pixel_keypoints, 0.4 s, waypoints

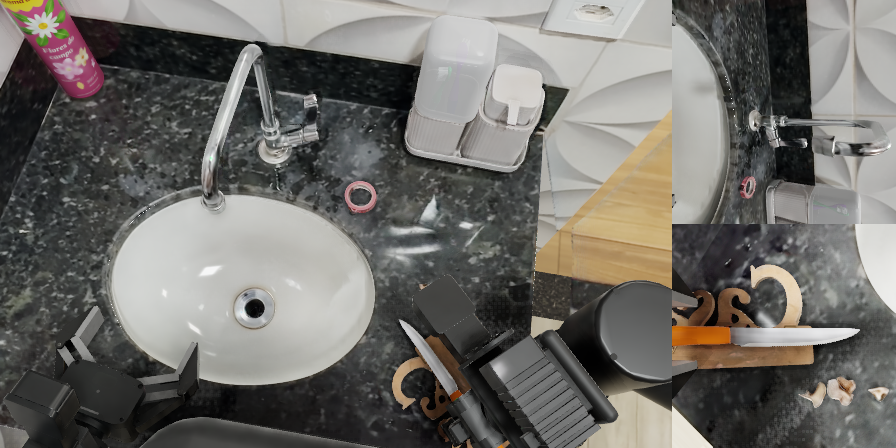R 155 213 683, 0 38 93, 84 -50 20, 41. L -196 102 660, 32 -73 60, 94 31 -13, 107. Camera 753, 0 -36 -93

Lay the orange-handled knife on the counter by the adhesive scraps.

R660769529616804526655763524
